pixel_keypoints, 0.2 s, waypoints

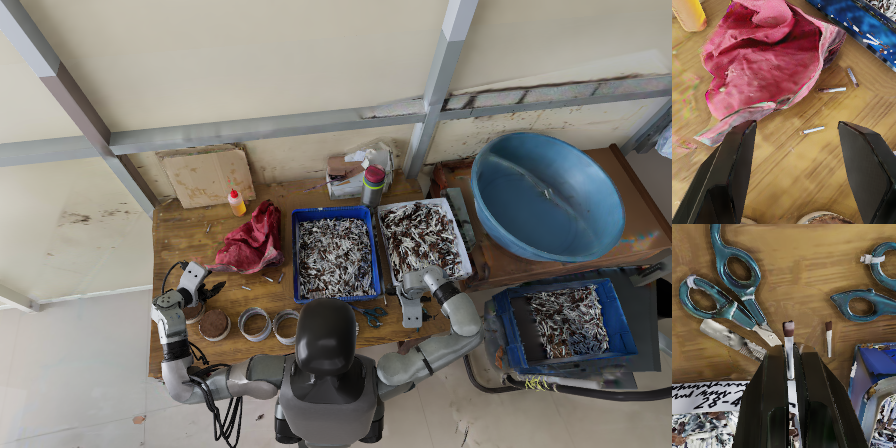R 192 226 1126, -2 48 88, -100 1 -2, 3. L -327 149 1077, 47 -30 83, 81 52 -27, 47. Camera 1166, 2 -48 -88

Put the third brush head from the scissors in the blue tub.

R571590486567612487562612487 L346611500391593499371570501
